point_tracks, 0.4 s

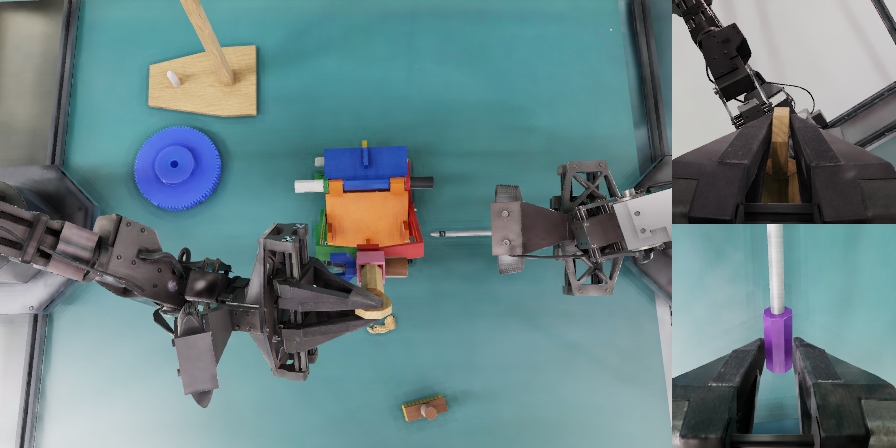R 289 8 742, 4 5 100, -2 -100 5, 14. L 32 80 544, 96 6 -28, 5 93 37, 7. Camera 792, -5 -22 -97
0: (600.6, 225.8, 0.623)
1: (562.5, 243.7, 0.741)
2: (561.3, 216.9, 0.743)
10: (252.5, 297.4, 0.578)
11: (370.2, 322.2, 0.549)
12: (369.3, 296.9, 0.539)

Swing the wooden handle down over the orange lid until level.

0: (600.5, 225.9, 0.623)
1: (562.1, 238.2, 0.742)
2: (561.4, 222.6, 0.743)
10: (256.5, 335.0, 0.599)
11: (370.0, 361.5, 0.573)
12: (369.6, 346.8, 0.563)
